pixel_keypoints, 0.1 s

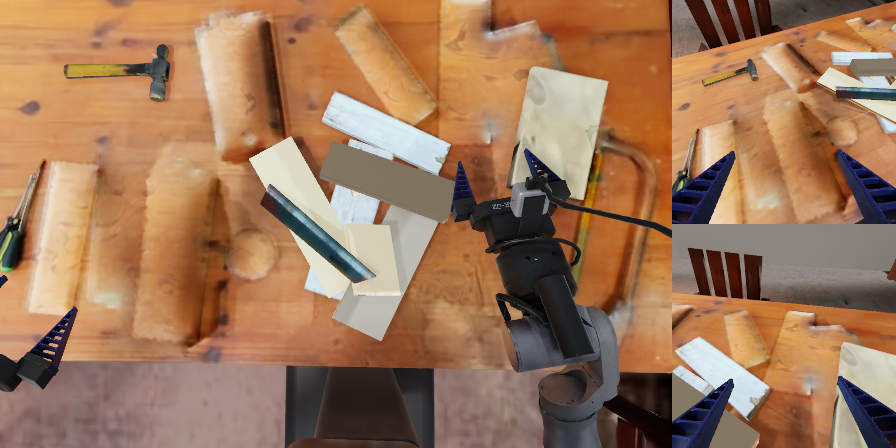R 251 -101 687, -14 -90 41, 98 -18 -6, 103. L -391 96 562, 33 -70 63, 92 38 -7, 103. Camera 833, -4 -8 -100

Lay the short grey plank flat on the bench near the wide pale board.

R664476538598405553670375557
